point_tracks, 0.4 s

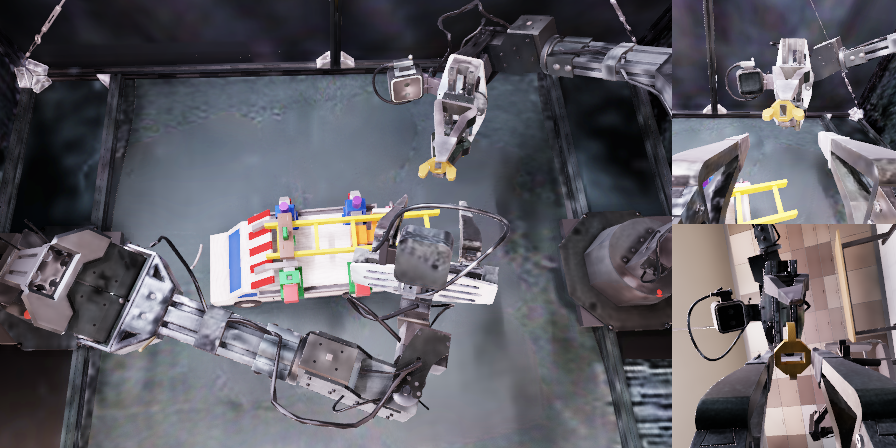R 129 -76 600, -46 78 -42, 14 53 84, 25. L 113 -20 571, 24 -84 49, 96 13 -23, 60. Camera 822, 1 -34 -94
0: (473.8, 96.4, 0.650)
1: (441.6, 150.3, 0.581)
2: (440.1, 173.5, 0.618)
10: (416.3, 300.6, 0.512)
11: (467.1, 211.1, 0.562)
12: (398.4, 202.5, 0.580)

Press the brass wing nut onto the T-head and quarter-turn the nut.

0: (473.6, 96.4, 0.650)
1: (440.9, 157.0, 0.592)
2: (440.2, 167.3, 0.608)
10: (419.6, 278.6, 0.528)
11: (468.6, 192.5, 0.577)
12: (400.6, 185.2, 0.596)
